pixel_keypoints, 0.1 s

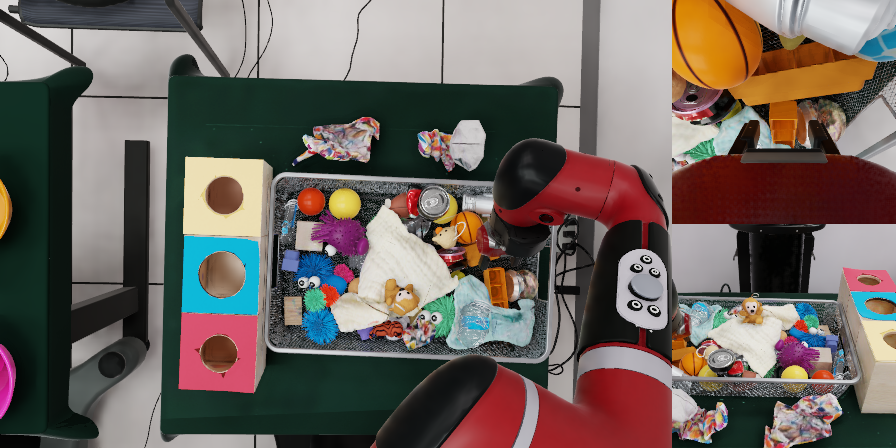R 298 69 968, 5 55 83, 99 -11 1, 45. Camera 1031, 1 1 -100

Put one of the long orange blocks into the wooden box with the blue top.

R675509513643566511680559512
